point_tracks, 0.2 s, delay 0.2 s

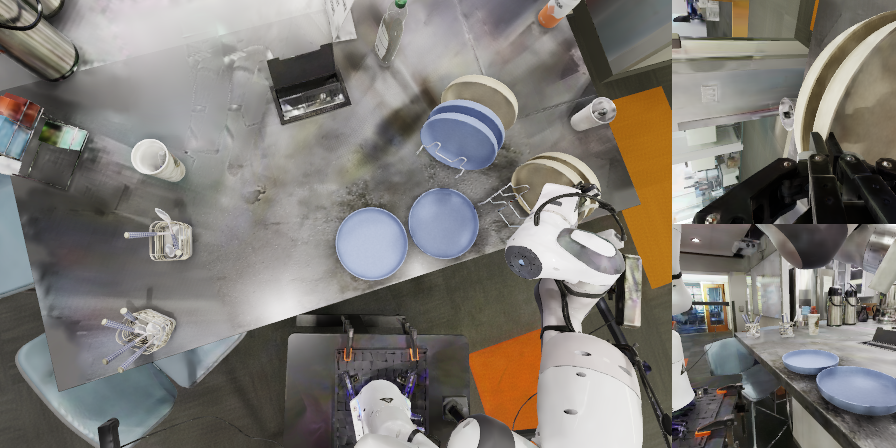R 590 -88 805, 71 -46 54, -42 34 84, 6. Camera 988, 6 -9 -99
0: (561.8, 209.4, 0.741)
1: (584.2, 185.3, 0.794)
2: (573.1, 190.0, 0.816)

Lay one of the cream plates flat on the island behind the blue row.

0: (593.7, 204.2, 0.656)
1: (617.7, 177.2, 0.707)
2: (607.3, 181.3, 0.724)
